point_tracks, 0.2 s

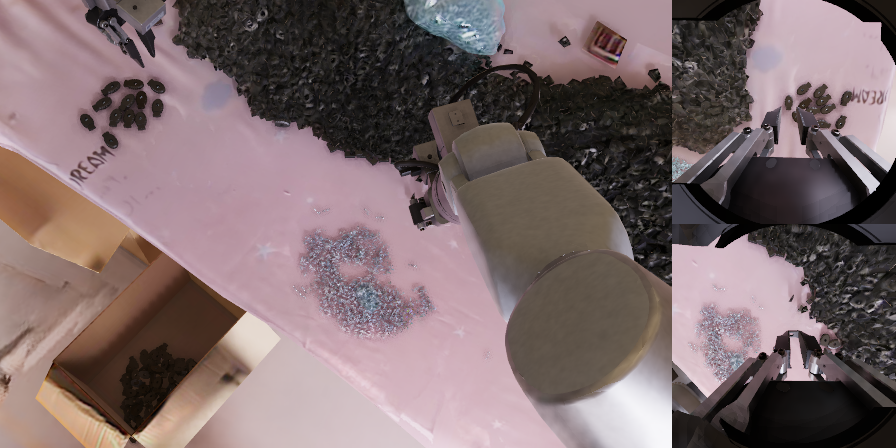R 127 -8 992, -7 14 99, 96 -26 11, 14. L -279 -245 1081, 16 52 84, -60 73 -34, 23. Camera 953, 0 -42 -91
0: (450.8, 203.1, 0.874)
1: (418.5, 221.7, 0.990)
2: (442.7, 215.0, 0.994)
10: (111.7, -7.3, 0.980)
11: (135.3, 66.3, 1.074)
12: (155.4, 47.1, 1.089)

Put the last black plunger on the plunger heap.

0: (428.4, 171.2, 0.905)
1: (402.3, 182.2, 1.023)
2: (416.2, 179.3, 1.025)
10: (111.7, -7.1, 0.980)
11: (135.2, 66.6, 1.074)
12: (155.4, 47.3, 1.089)
